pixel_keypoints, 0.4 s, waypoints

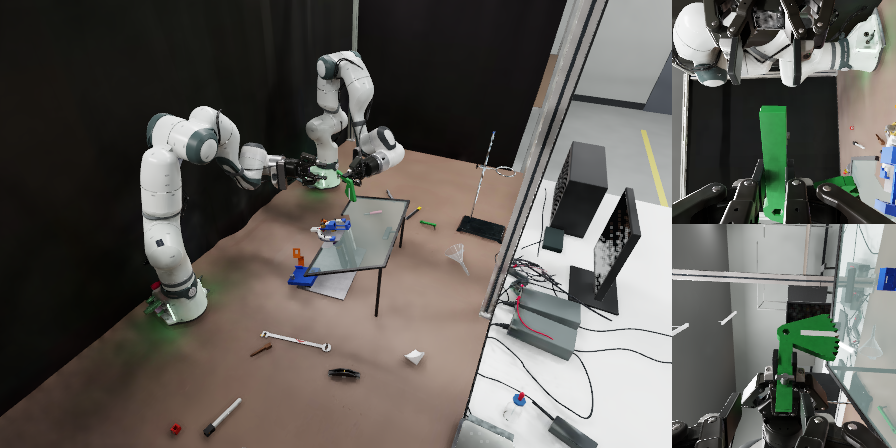R -49 -211 1534, 97 13 -21, 1 83 56, 52. L 39 -182 1511, -69 41 -59, 0 82 57, 18. Camera 1122, 0 -80 -60

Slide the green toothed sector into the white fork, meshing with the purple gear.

R462418505490413508490433504 L529417500510435497510428504
